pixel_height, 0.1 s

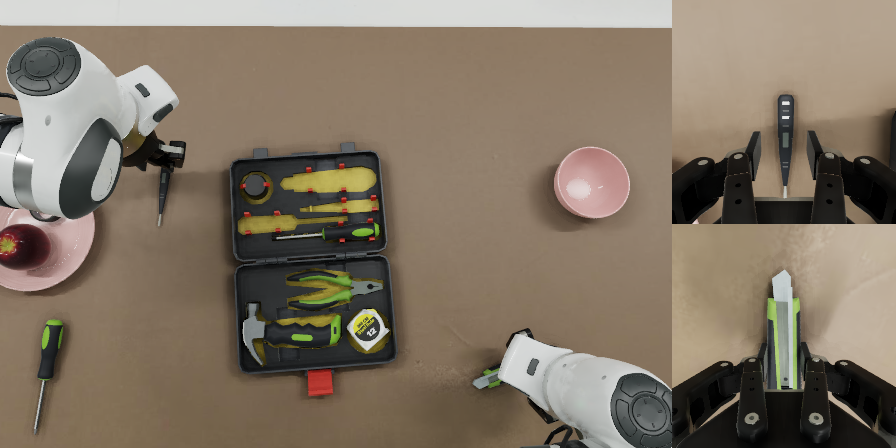R 314 853 -97, 0 100 0, -32 0 95, 34. L -275 817 231, 0 100 0, 100 0 -6, 42. Camera 869, 2 99 16, 100 -2 0

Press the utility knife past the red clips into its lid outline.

R518370026500499501466 L157166051500500500499
